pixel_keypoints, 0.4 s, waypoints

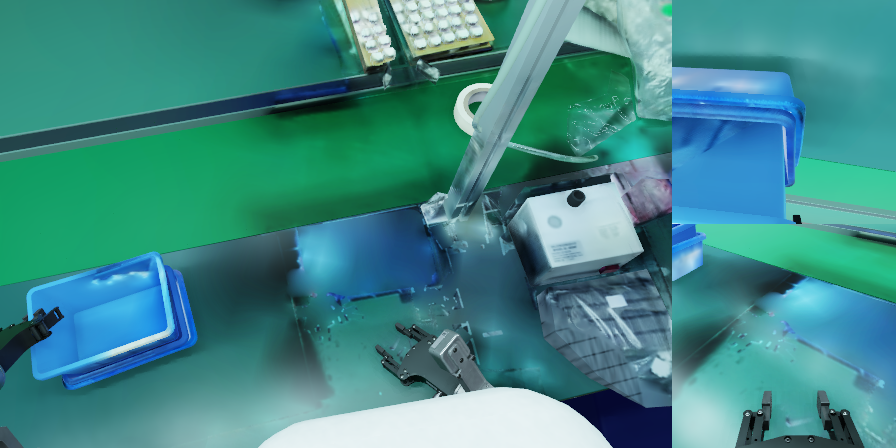R 97 196 809, -67 -38 64, 69 -65 32, 44. L -439 139 708, -11 -30 95, -94 35 1, 9. Camera 833, 0 -44 -90

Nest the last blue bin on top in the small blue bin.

R618736479545694479572649482 L155713500182653500221631500
